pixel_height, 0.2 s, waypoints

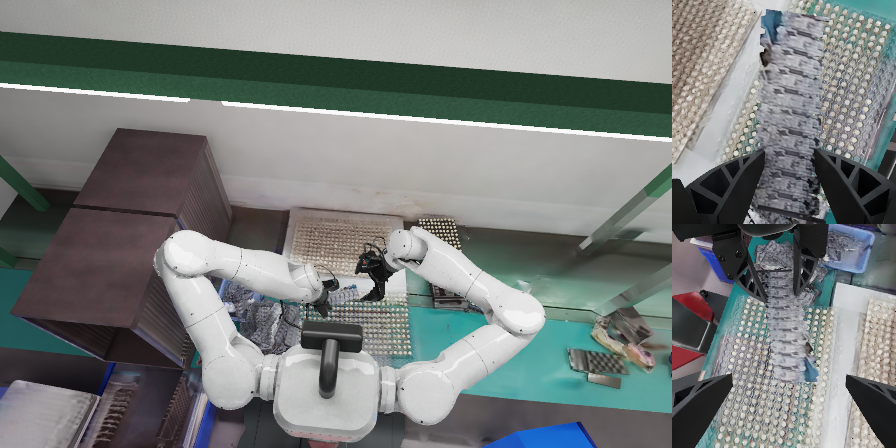R 119 1130 504, -47 88 -8, -17 0 99, 89. L -3 1197 473, 26 95 18, 38 7 -92, 46. Camera 1457, 2 84 54, 100 -3 0

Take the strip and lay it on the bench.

R363284327500500500500 L332295283500514495487
